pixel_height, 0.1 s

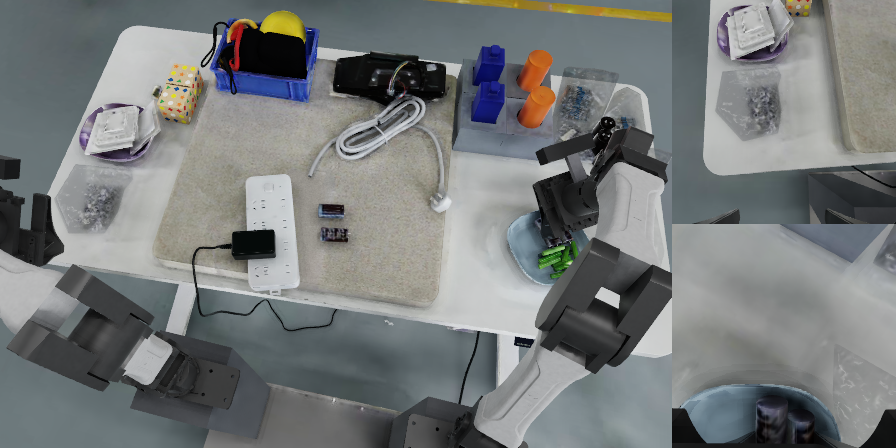R 409 845 378, -12 95 29, 94 2 34, 47. L -456 700 290, 14 83 55, 97 -1 -23, 73. Camera 873, 0 91 42, 100 0 0

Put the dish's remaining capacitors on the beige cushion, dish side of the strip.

R560228041504500497454 L035245173500500500500
